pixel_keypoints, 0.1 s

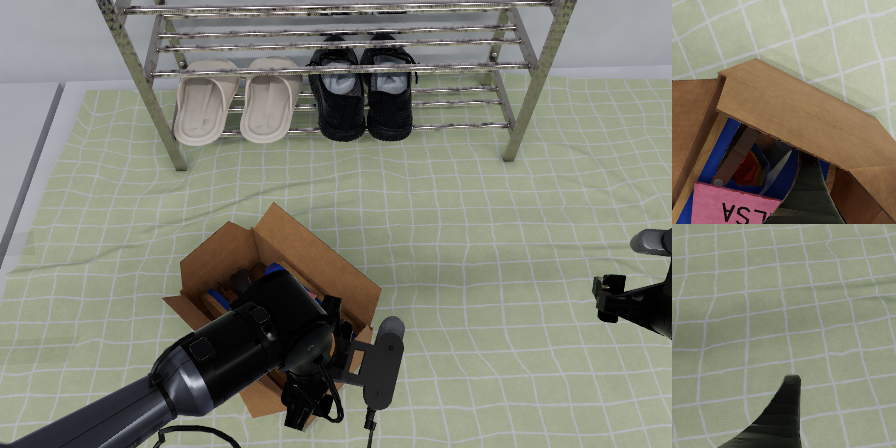R 366 78 624, 7 -14 99, 100 8 -6, 80. L -12 180 618, 12 45 88, -28 87 -40, 55. Camera 777, 0 -54 -84

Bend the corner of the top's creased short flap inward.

R856642501759590500838600501 L473679506477753510503680498
